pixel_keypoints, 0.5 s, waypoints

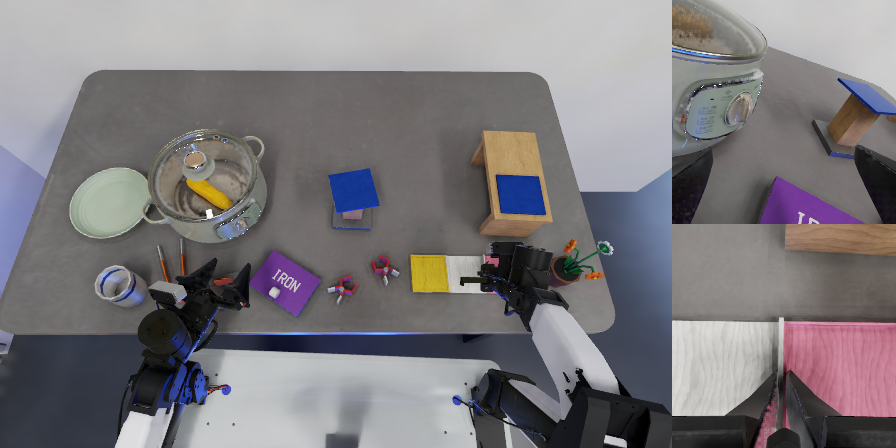R 345 110 868, 1 -11 99, 100 1 -1, 5. L -212 85 756, 38 -74 56, 87 6 -50, 88. Camera 855, 0 -41 -91

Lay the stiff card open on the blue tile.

R680585439651564447658564448
